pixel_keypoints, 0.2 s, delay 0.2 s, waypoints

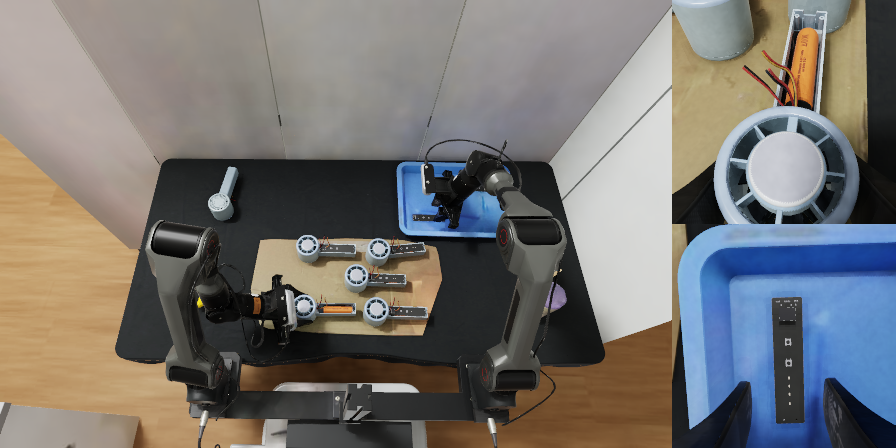R 274 -34 1103, -25 44 86, 3 -89 46, 38. L -75 210 999, 79 17 59, 16 88 -46, 59. Camera 1013, 0 -46 -89

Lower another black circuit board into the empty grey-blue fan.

R621451515599500512597469515 L426624500471639509469616491
